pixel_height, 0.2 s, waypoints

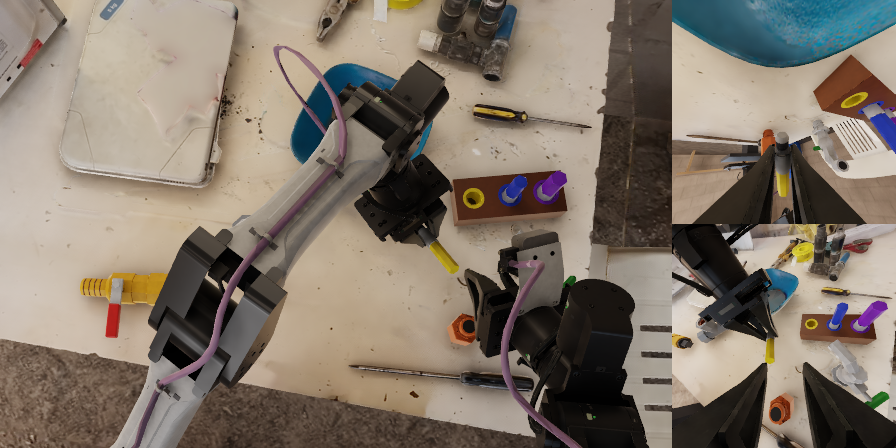R 173 850 149, -35 62 70, 94 23 27, 36. L 110 909 210, 41 85 -34, 80 -16 57, 15. Camera 990, 0 97 24, 100 0 0

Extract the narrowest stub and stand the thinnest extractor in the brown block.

R479277143505496504499 L432225095497497491485
